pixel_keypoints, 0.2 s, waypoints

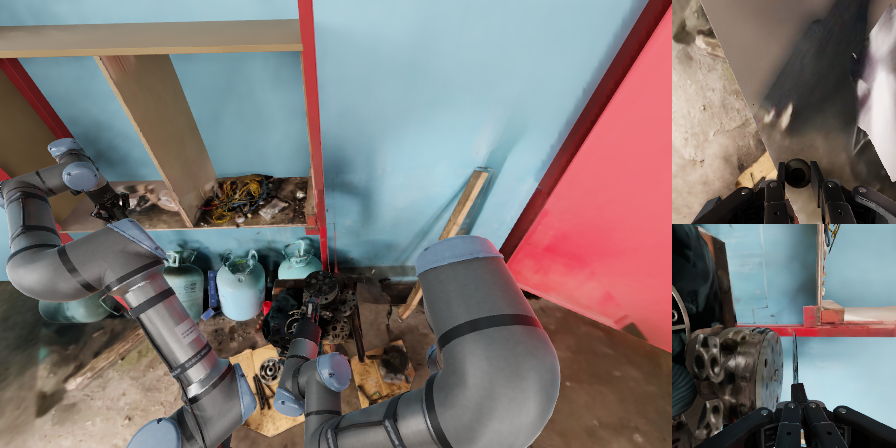R -62 231 870, 14 -57 81, 1 -82 -57, 2. L -812 -14 1044, 2 70 71, 36 -67 65, 27. Camera 917, -2 -70 -71

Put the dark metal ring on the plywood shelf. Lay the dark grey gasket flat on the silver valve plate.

R472658500481611497481607503 L268458505292490500284498508
